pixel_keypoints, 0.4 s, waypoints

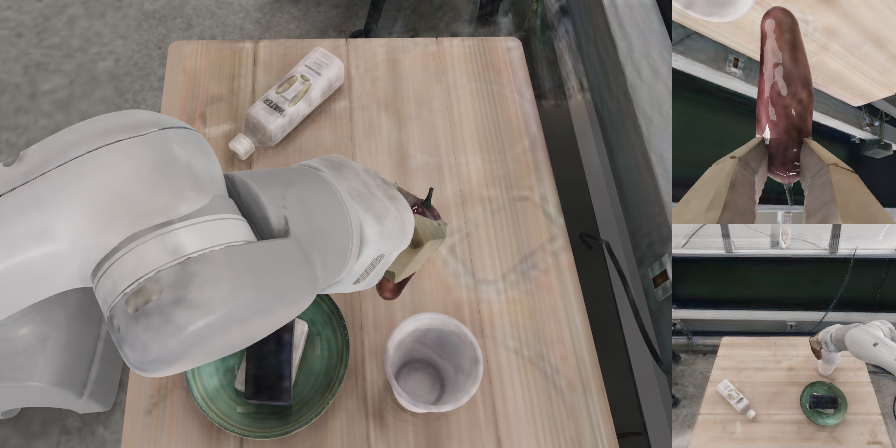R 72 -2 505, 59 -4 81, -61 -67 41, 37. Camera 731, 0 -45 -89

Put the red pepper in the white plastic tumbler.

R528697479634648465616613439
